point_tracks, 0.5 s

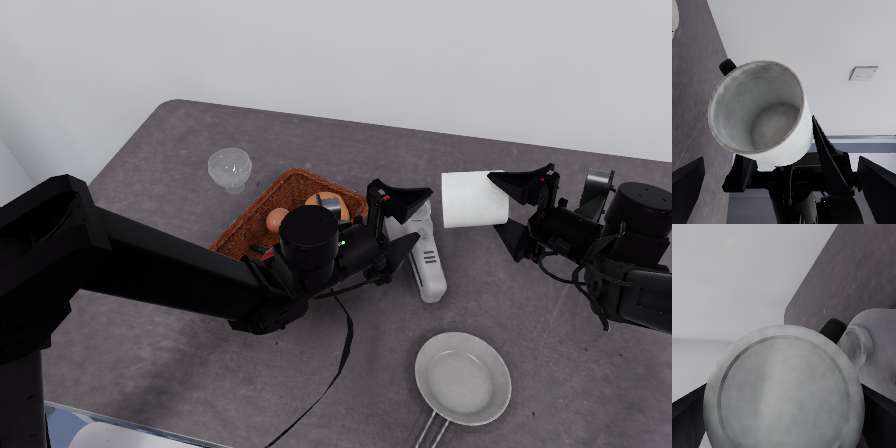R 231 -38 618, -62 -47 63, 22 67 71, 79. L 114 -9 584, 83 -41 37, 2 -66 -75, 87. Camera 631, 0 -66 -75
0: (574.0, 238.2, 0.542)
1: (495.5, 172.8, 0.582)
2: (492.7, 220.9, 0.653)
10: (346.9, 255.2, 0.539)
11: (425.3, 189.8, 0.543)
12: (412.5, 241.8, 0.624)

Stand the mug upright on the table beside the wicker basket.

0: (570.9, 247.4, 0.537)
1: (498.7, 181.0, 0.576)
2: (488.0, 209.4, 0.620)
10: (348.7, 250.5, 0.538)
11: (426.6, 183.4, 0.540)
12: (415.1, 236.6, 0.622)
